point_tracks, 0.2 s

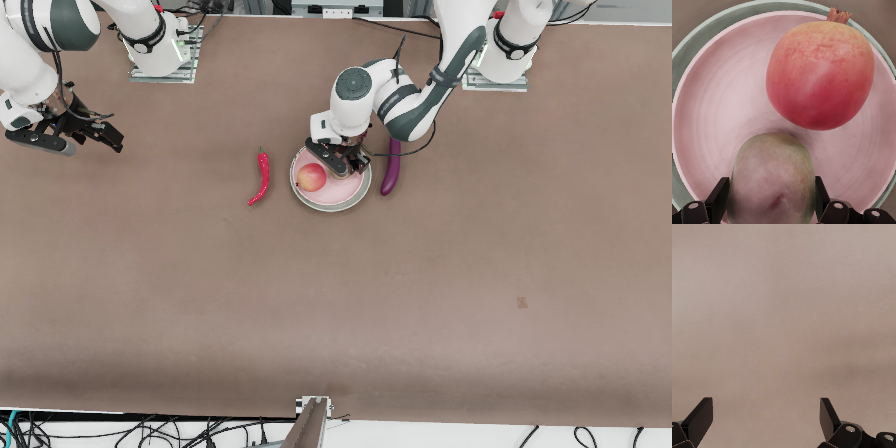R -545 -183 937, 0 32 95, -97 -23 8, 89. L 20 -167 1099, -6 30 95, -75 -64 16, 70. Camera 1037, 0 -32 -95
0: (70.3, 116.1, 0.823)
1: (124.2, 150.7, 0.933)
2: (81.0, 140.7, 0.941)
10: (347.1, 141.3, 0.985)
11: (331.1, 152.9, 1.106)
12: (355.8, 173.3, 1.092)

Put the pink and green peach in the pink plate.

0: (70.2, 116.0, 0.823)
1: (124.2, 150.6, 0.933)
2: (80.9, 140.6, 0.941)
10: (344.9, 145.1, 0.988)
11: (326.7, 153.7, 1.111)
12: (356.5, 178.5, 1.095)
